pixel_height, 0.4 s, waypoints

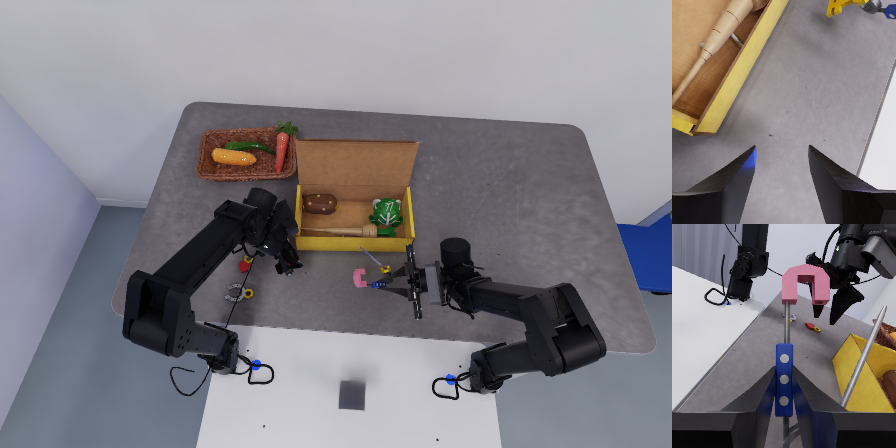R 122 851 333, -98 19 -4, -10 -34 94, 14. L -84 858 402, 52 85 2, 39 -22 -89, 43. Camera 957, 1 86 50, 100 -2 0

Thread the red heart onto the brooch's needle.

R382284105499501499486 L272260088495468517501
